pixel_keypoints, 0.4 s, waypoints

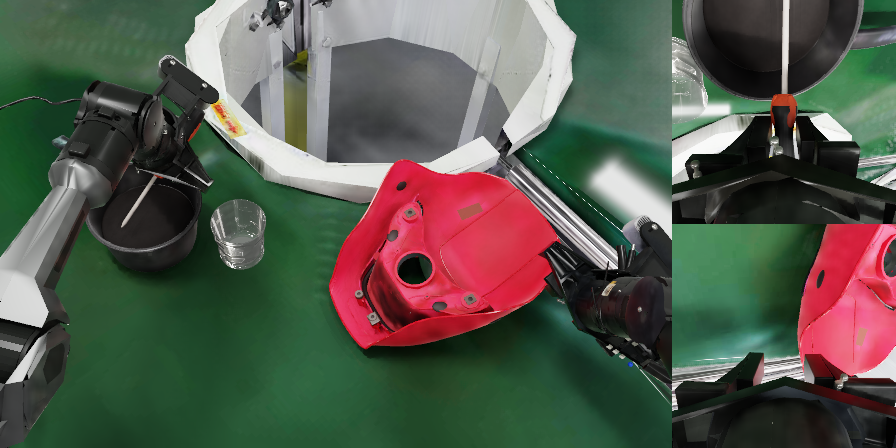R 271 93 820, -9 10 99, -64 -77 2, 35. L -217 -86 915, -2 9 100, -79 -61 4, 20. Camera 863, 4 -57 -82

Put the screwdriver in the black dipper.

R783624502750654501716594502 L315406556328432548340446548
